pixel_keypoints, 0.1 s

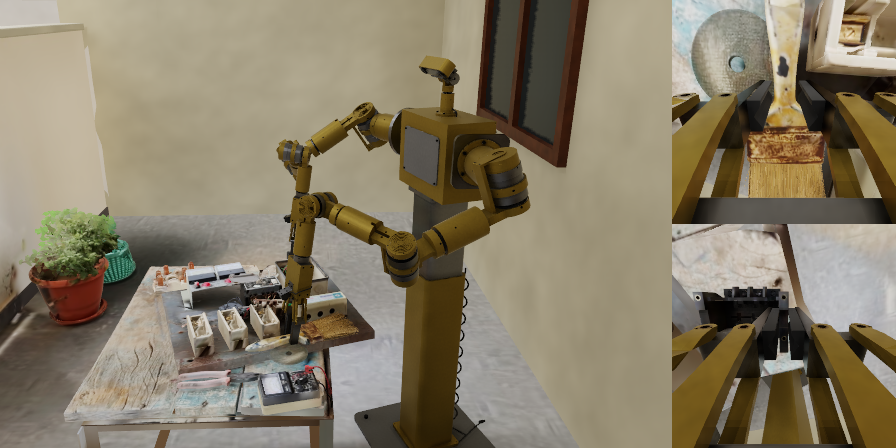R -154 106 2178, -14 92 37, 21 -33 92, 9. L -125 311 1645, -14 95 28, -45 -31 83, 28. Camera 876, 0 -94 -34

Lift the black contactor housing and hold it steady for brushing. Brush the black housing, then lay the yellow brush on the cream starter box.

R462498500457544502460542498 L461607500454664493457669507
